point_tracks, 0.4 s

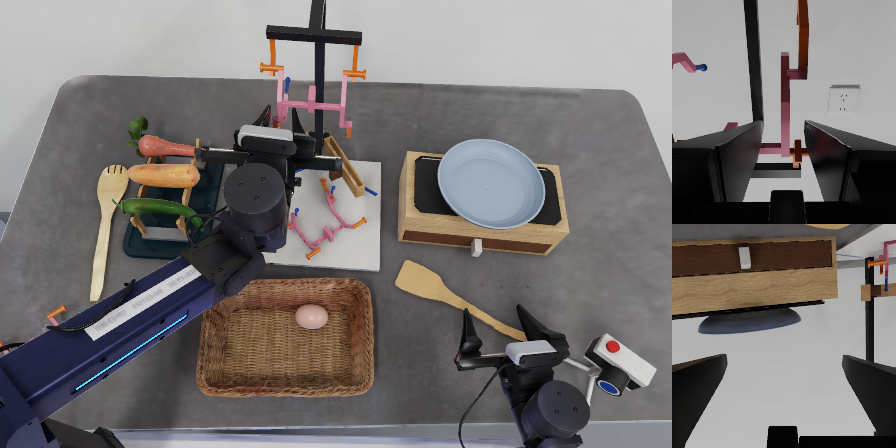R 250 140 755, -14 -76 63, -98 4 -17, 87. L -75 -148 649, 5 -88 48, -100 -7 -1, 28. Camera 860, 4 -48 -88
0: (524.2, 387.7, 0.680)
1: (525.9, 310.8, 0.765)
2: (462.7, 315.6, 0.746)
10: (270.1, 188.9, 0.591)
11: (262.9, 113.0, 0.649)
12: (298.5, 115.5, 0.649)

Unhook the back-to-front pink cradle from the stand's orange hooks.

10: (270.1, 189.0, 0.591)
11: (273.4, 114.0, 0.649)
12: (288.1, 115.1, 0.649)
